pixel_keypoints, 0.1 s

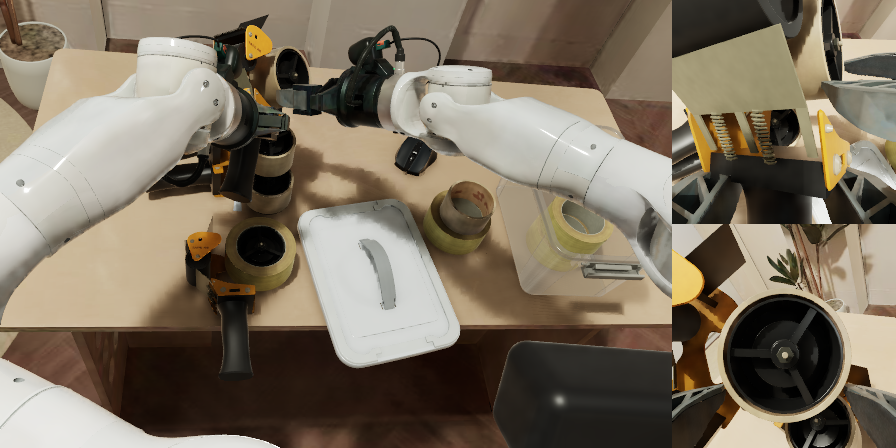R -56 -191 876, -82 -19 54, 57 -25 78, 85. L -119 -132 840, 17 -3 98, 98 10 -17, 42. Camera 853, 17 -56 -81

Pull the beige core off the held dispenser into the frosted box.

R523308509430304508477296511 L384341500423360504409359496
